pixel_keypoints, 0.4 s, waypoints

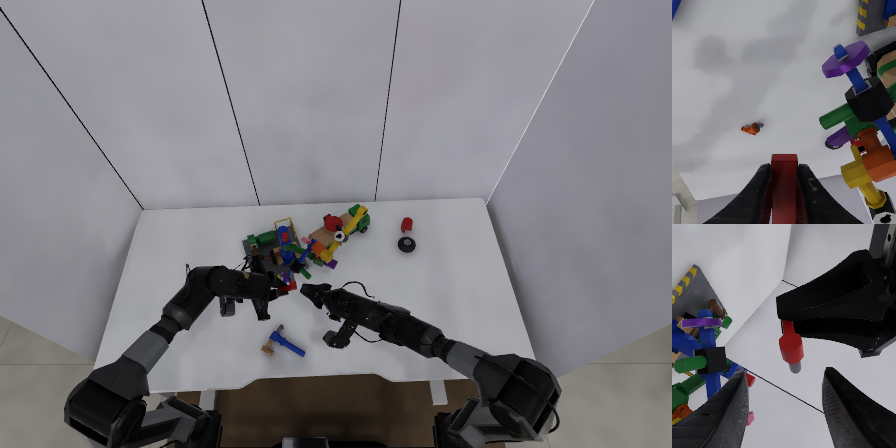R -55 156 876, -80 -20 56, -48 -34 -81, 40. L -131 156 909, 52 22 82, -17 -92 35, 13. Camera 1071, -1 -56 -83

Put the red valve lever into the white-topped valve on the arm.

R519630498484606500467603491 L409591500445592497446604503
